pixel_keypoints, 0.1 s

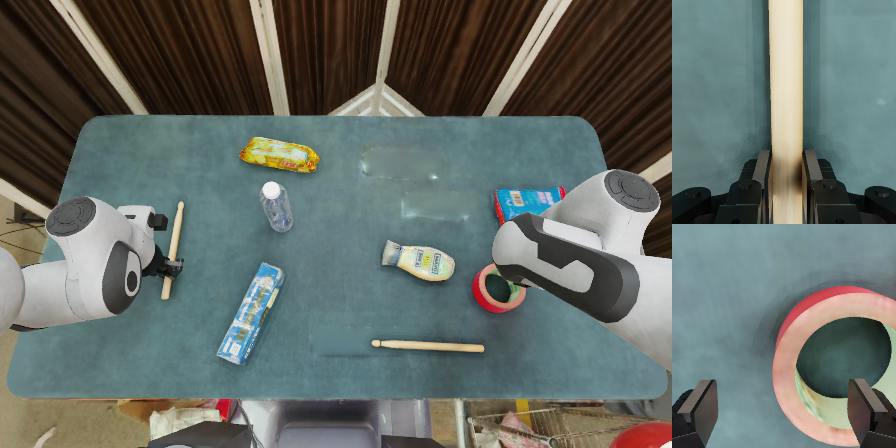R 376 77 785, -1 37 93, -29 89 -36, 64. L -380 111 840, 0 37 93, 100 0 0, 15. Camera 847, 1 -37 -93

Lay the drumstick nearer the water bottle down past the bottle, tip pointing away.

R705528510678531507674582510 L306550500336573500327573500
